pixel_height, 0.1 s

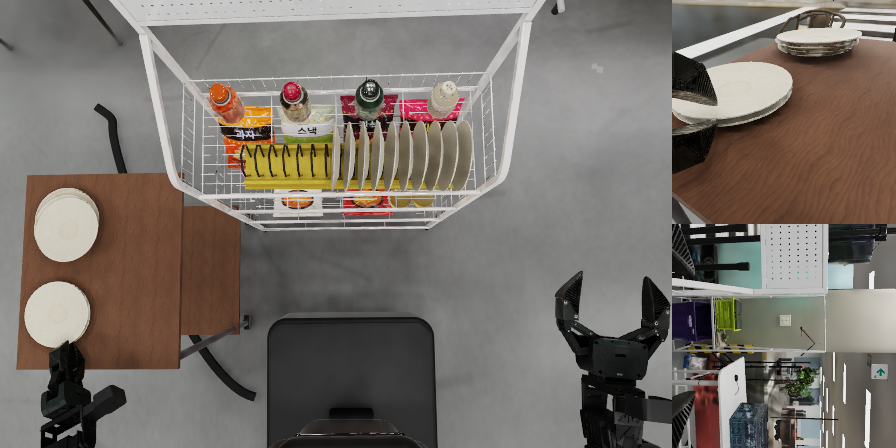R 400 733 10, 9 1 100, 100 0 -9, 94. L -657 1074 -177, -39 58 72, 29 82 -50, 14. Camera 1097, -4 99 10, 100 4 0

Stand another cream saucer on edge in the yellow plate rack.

R613264365 L068342021500500500501
